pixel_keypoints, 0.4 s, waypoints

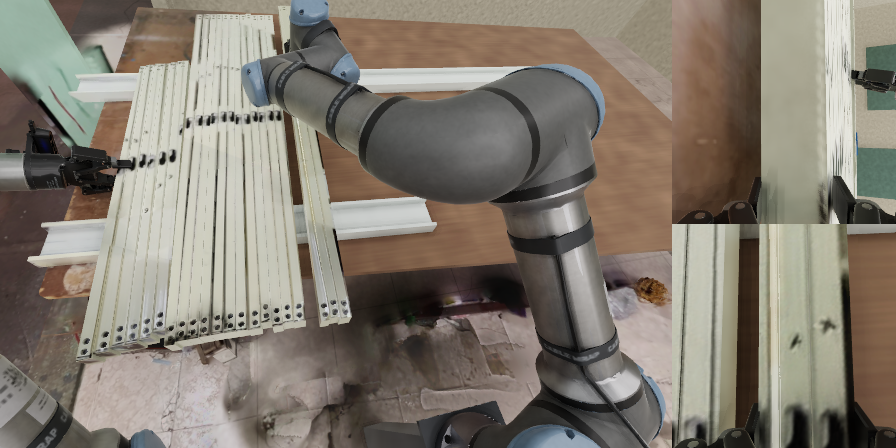R -96 -324 883, -15 29 95, 98 -8 17, 60. L -495 -124 730, 83 -9 56, 43 -53 -73, 52. Camera 657, 10 -53 -84

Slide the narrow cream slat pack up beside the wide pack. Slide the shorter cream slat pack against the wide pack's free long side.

R469289504451335502484333504 L232421503296403492298440511
